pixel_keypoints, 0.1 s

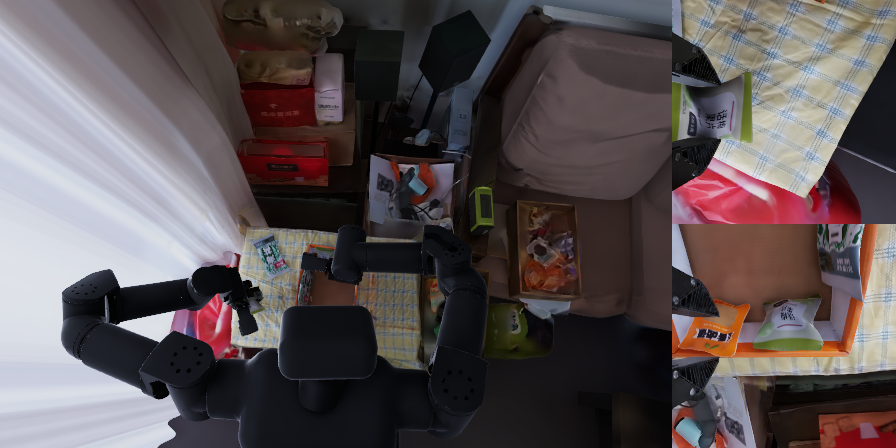R 37 100 1372, 6 -8 99, 16 -98 -9, 37. L -275 246 1341, -1 34 94, -93 34 -13, 48. Camera 1417, 0 -33 -94

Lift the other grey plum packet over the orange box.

R510552492510559493514528492 L408596471409613474425603472
